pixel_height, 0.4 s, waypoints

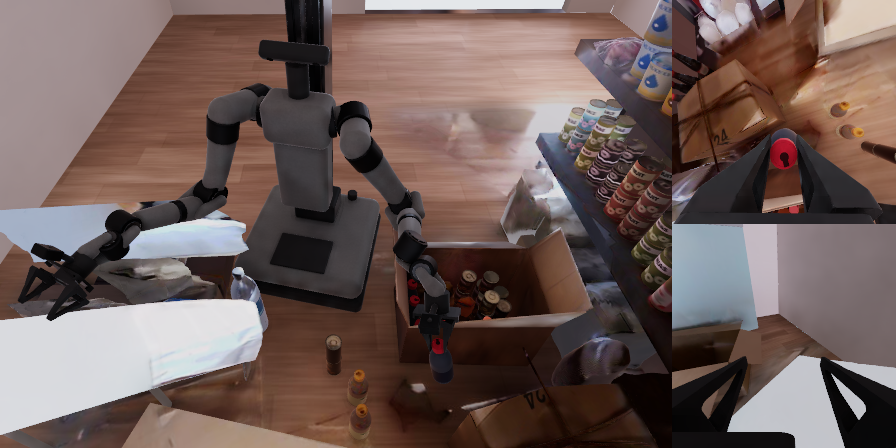R -639 749 449, -45 11 -88, -89 0 46, 89. L 240 889 423, 5 77 -64, -92 29 27, 30. Base. Camera 1347, 0 74 68, 100 0 0

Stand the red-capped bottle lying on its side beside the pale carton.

R038306598500500500500 L389368370506507502470
